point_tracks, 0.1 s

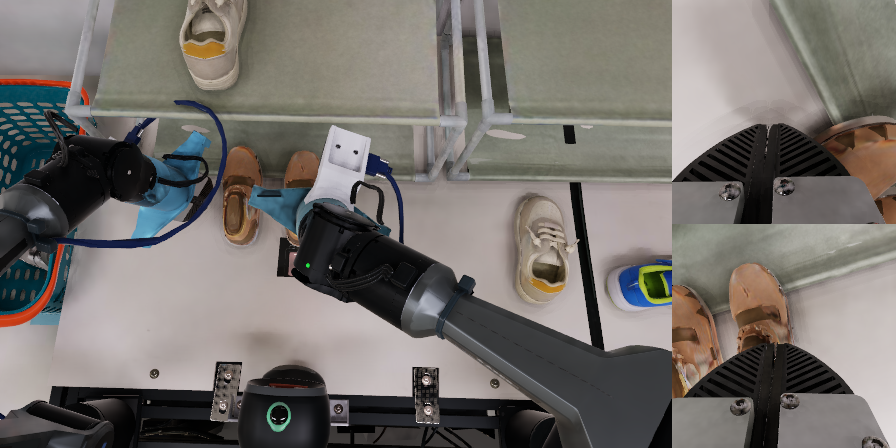R -22 -26 623, -11 -21 97, 94 29 17, 0. L -203 -37 706, 13 7 99, 51 -86 0, 0. Camera 846, 0 -29 -96
0: (327.7, 223.2, 0.506)
1: (312.4, 202.3, 0.621)
2: (326.7, 206.7, 0.625)
10: (161.2, 187.8, 0.587)
11: (204.1, 194.0, 0.706)
12: (197.4, 205.4, 0.706)

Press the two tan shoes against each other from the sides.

0: (346.6, 220.9, 0.507)
1: (324.8, 204.1, 0.623)
2: (337.6, 211.4, 0.627)
10: (161.2, 187.8, 0.587)
11: (204.2, 193.9, 0.706)
12: (197.4, 205.3, 0.706)
